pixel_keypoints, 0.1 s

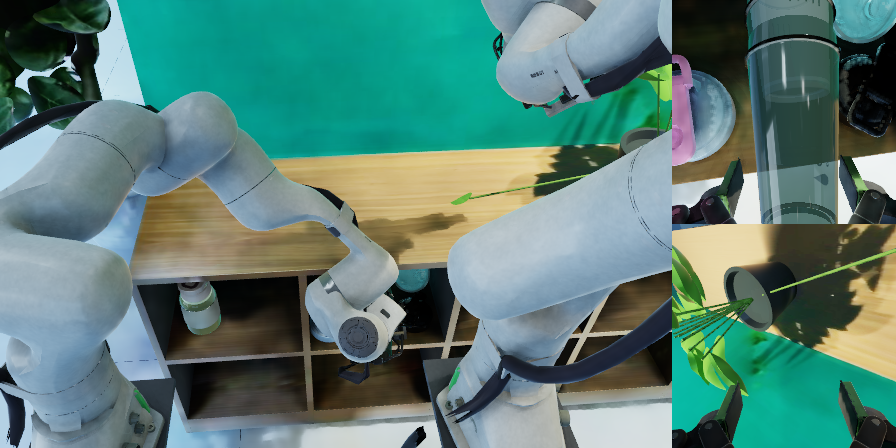R 425 -232 996, 60 34 73, -79 43 44, 87. L 86 256 1265, 14 18 97, 99 -11 -12, 87. Camera 1092, 0 -73 -68

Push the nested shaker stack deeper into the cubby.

R713253500762285501707331499 L532666500559662501515668500
